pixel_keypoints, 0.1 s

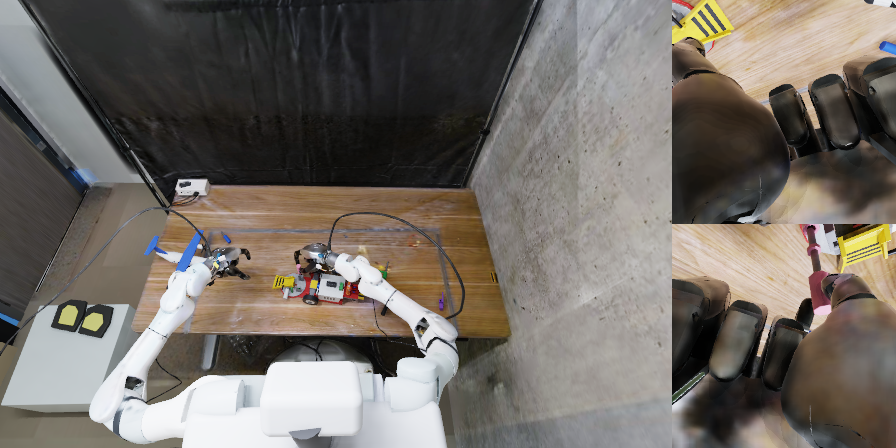R -147 171 1414, -48 58 66, 37 82 -44, 15, tips -25 -149 236, -24 -172 237, -7 -144 142, 13 -146 138, 32 -150 128. L -335 167 1324, 32 56 77, -16 -77 62, 74, tips -42 128 234, -43 214 235, -12 152 144, 5 158 133, 24 162 123. Camera 1373, 2 -55 -83

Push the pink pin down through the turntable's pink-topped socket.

R477541504463562502464569506i500500500r500500500l500500500 L393543500411549503411585497t500500500i500499500m500500500
